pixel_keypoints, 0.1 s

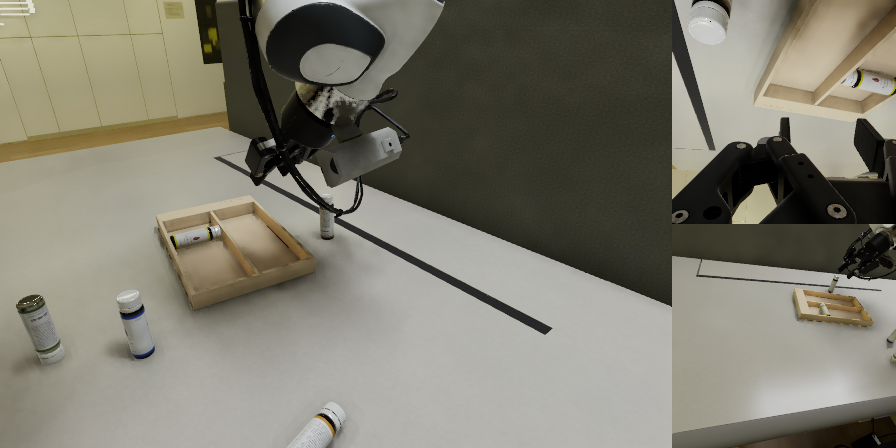R -100 -78 627, -52 44 73, -66 33 -67, 52. Camera 334, -1 -90 -44

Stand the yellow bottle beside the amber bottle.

R462353540436423520406446501
